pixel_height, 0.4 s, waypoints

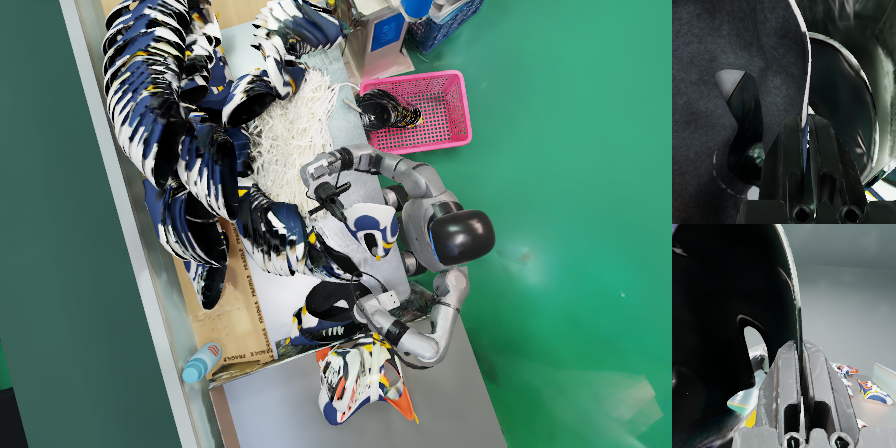R 13 943 49, 47 -56 -69, -87 -14 -48, 3. L 61 1228 -236, -16 93 -33, 45 -23 -86, 5. Camera 1322, 0 100 4, 100 0 0

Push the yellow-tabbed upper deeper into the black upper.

R343218379500500500497 L358317098495496500495
